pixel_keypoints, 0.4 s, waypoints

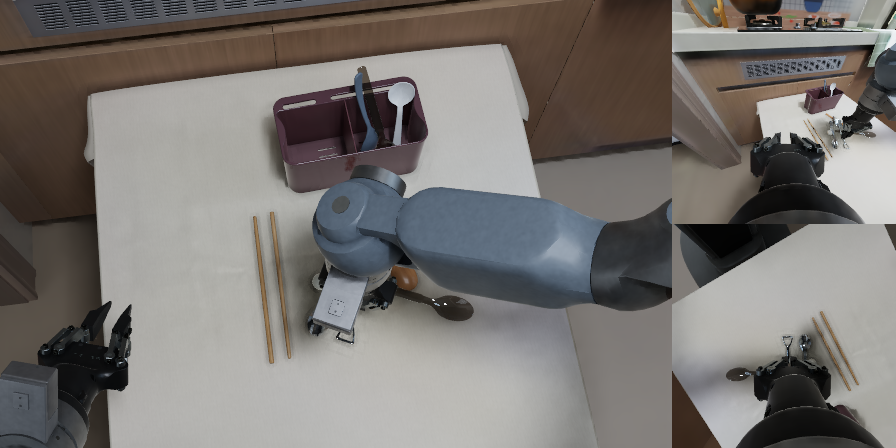R 27 105 1179, 1 34 94, -94 -32 12, 5. L -242 95 1007, 13 -48 87, 99 16 -6, 22. Camera 1154, 0 -35 -94

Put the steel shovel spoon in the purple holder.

R523572478528617481513609480 L243729500300633500267625500
